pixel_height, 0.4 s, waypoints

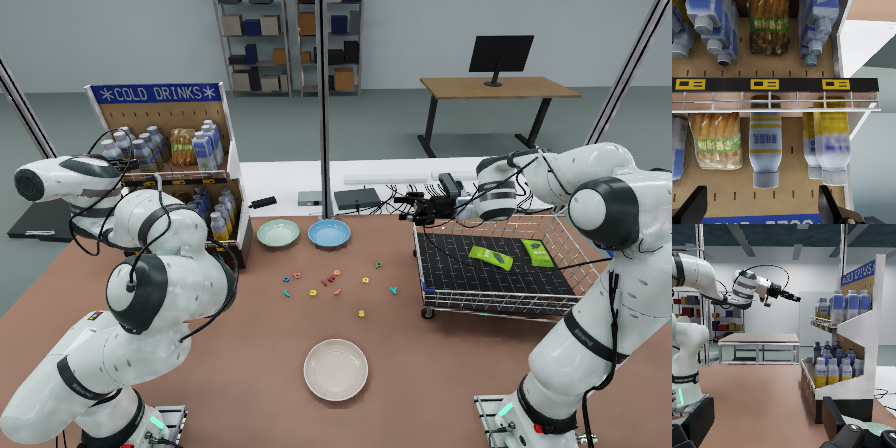R 186 590 841, -100 0 -4, -4 0 100, 89. L -664 463 910, -8 35 93, -100 -3 -8, 89. Camera 996, 0 61 79, 100 0 0

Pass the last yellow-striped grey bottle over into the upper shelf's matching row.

R396208407500500500499 L123168519494502496501
